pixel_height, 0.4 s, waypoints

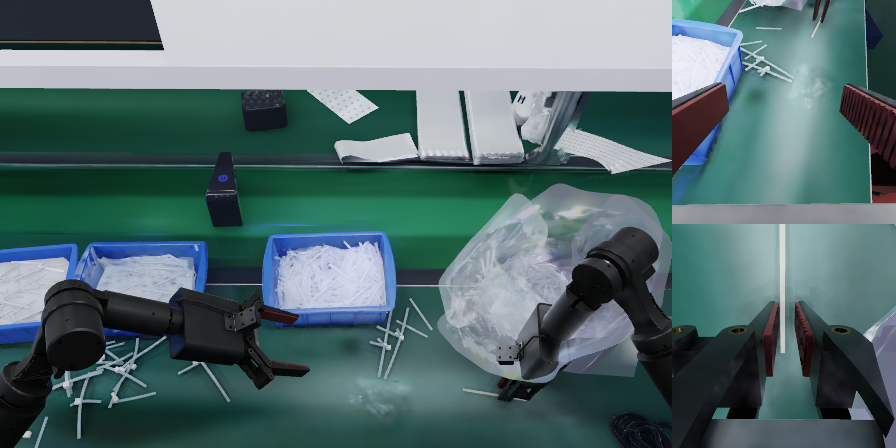R 295 951 396, -8 100 2, 17 0 99, 14. L -62 823 418, 75 65 17, 22 0 -98, 86. Camera 973, 0 78 63, 100 1 0

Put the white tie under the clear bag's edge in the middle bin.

R506393013499500500499 L300345150
